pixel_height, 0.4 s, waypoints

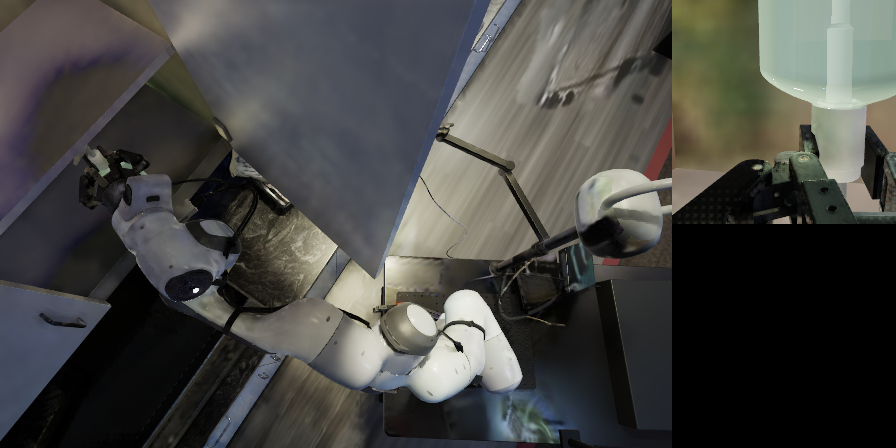R -449 668 339, -66 19 73, -74 2 -67, 26. Camera 1350, 0 96 30, 100 0 0

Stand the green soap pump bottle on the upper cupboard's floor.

R094159683500499499474
